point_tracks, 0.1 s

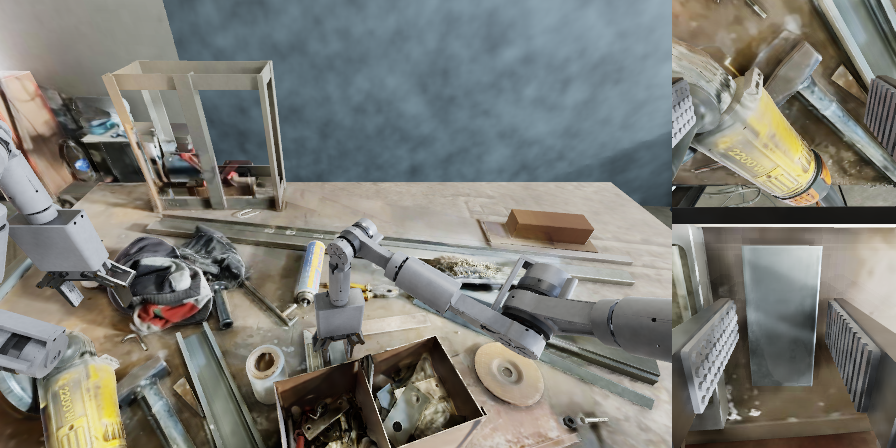R 4 301 750, -1 78 62, 98 -10 14, 46. L -429 144 590, -1 78 62, 100 0 1, 81. Base. Camera 725, 0 -78 -63
0: (338.6, 322.1, 0.675)
1: (324.0, 354.6, 0.745)
2: (351.7, 350.1, 0.754)
10: (70.3, 255.2, 0.515)
11: (130.9, 302.1, 0.590)
12: (76.0, 302.1, 0.590)
base: (0.000, 0.000, 0.000)

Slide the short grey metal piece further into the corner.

0: (339.0, 320.5, 0.670)
1: (324.2, 353.3, 0.740)
2: (352.2, 348.8, 0.750)
10: (70.4, 255.1, 0.515)
11: (131.0, 302.1, 0.591)
12: (76.1, 302.0, 0.590)
base: (0.000, 0.000, -0.001)
